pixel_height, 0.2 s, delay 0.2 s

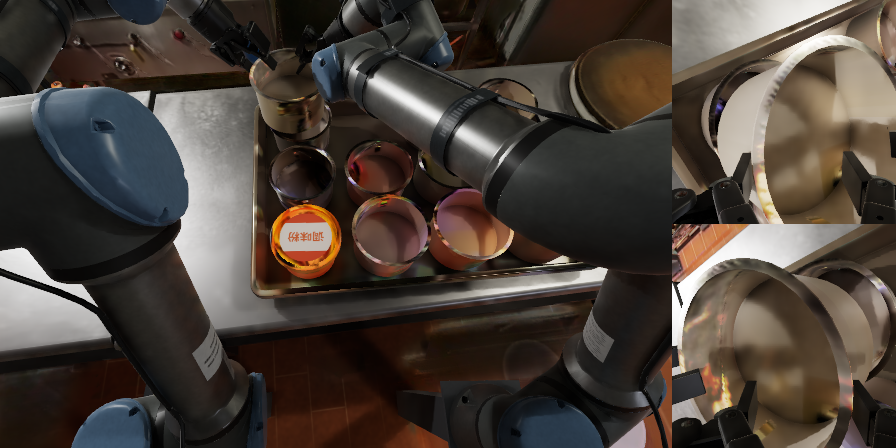R -52 516 612, -54 83 17, 80 56 -22, 63. L -164 513 643, 56 82 3, 78 -52 -34, 62. Camera 766, 0 90 44, 100 0 0

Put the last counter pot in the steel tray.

R323076256500503501499 L278067252500504499500
